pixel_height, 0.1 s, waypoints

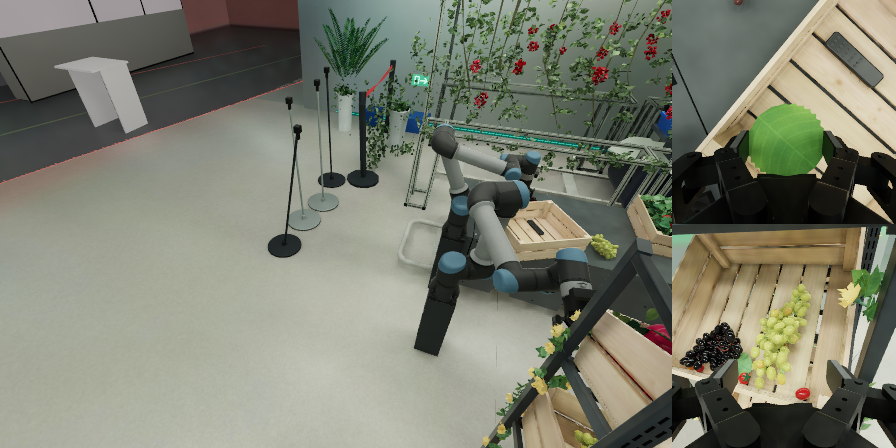R 663 820 463, -18 39 -90, -97 6 22, 78. L 1082 1116 1632, 9 99 10, 74 0 -68, 63. Camera 1349, 0 63 78, 100 0 0

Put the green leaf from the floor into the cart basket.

R587355528499500501501 L524208202500500500493
